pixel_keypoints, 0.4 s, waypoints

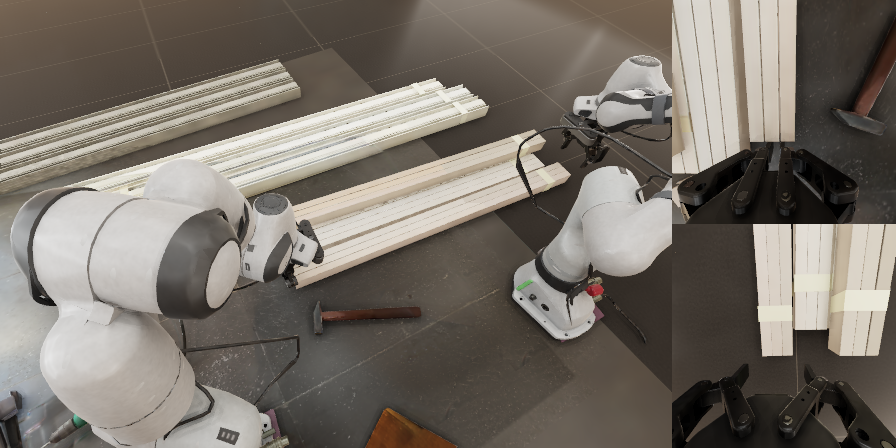R 790 -222 1222, 1 55 83, -37 -77 52, 88. L -136 153 1039, -1 56 83, 40 76 -51, 15. Camera 979, 0 -56 -83

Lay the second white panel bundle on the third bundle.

R763357507756416504730381508 L466546506471582508468571504
